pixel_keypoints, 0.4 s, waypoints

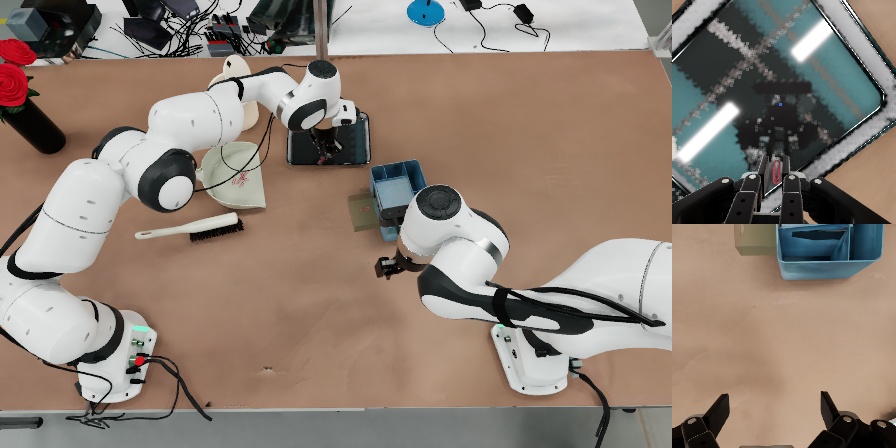R 163 113 997, 1 41 91, 98 -19 8, 88. L -34 -220 1324, -2 43 90, 76 59 -26, 17. Camera 1141, 0 -41 -91

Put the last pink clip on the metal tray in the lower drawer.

R577546500545579500592565500 L488365511494406510483395511
